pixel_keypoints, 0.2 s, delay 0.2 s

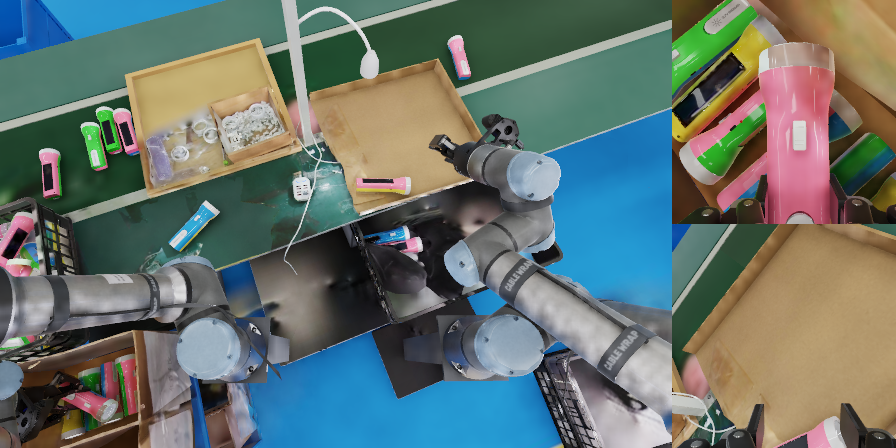R 262 -181 844, -23 -33 91, 79 49 38, 55. L -680 464 904, 32 34 88, -34 91 -23, 41. Camera 954, -1 -35 -94

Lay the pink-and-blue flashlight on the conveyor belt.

R633403500595380501613404498 L164751339224750364229736354
